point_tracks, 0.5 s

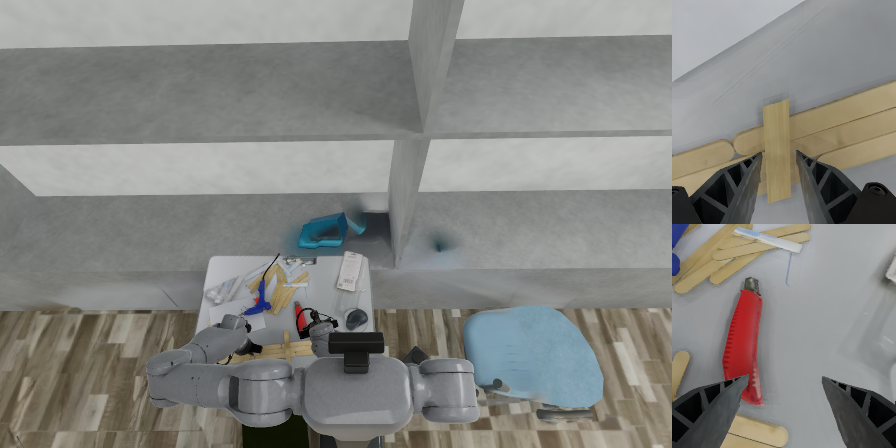R -74 376 1469, -14 4 99, 95 -28 15, 52. L -333 490 1475, 2 55 84, 98 16 -13, 25. Camera 1510, -3 -55 -84
0: (319.3, 331.7, 1.351)
1: (307.0, 327.3, 1.464)
2: (325.4, 321.2, 1.475)
10: (240.4, 345.0, 1.375)
11: (253.3, 355.3, 1.472)
12: (242.1, 352.9, 1.478)

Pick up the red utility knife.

0: (310.3, 334.2, 1.351)
1: (298.6, 330.7, 1.464)
2: (316.9, 324.5, 1.475)
10: (240.3, 345.0, 1.375)
11: (253.2, 355.3, 1.472)
12: (242.0, 352.9, 1.478)
